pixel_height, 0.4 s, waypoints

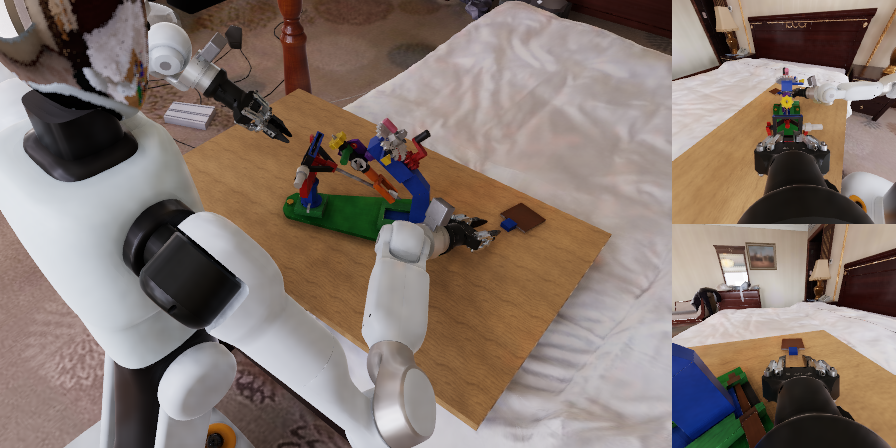R 350 869 882, 76 37 54, 58 0 -81, 40. L -106 693 981, 78 61 -16, -21 0 -98, 22. Camera 1003, 0 70 72, 100 0 0

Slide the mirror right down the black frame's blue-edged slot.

R507225106499501501499 L286136311500500500499
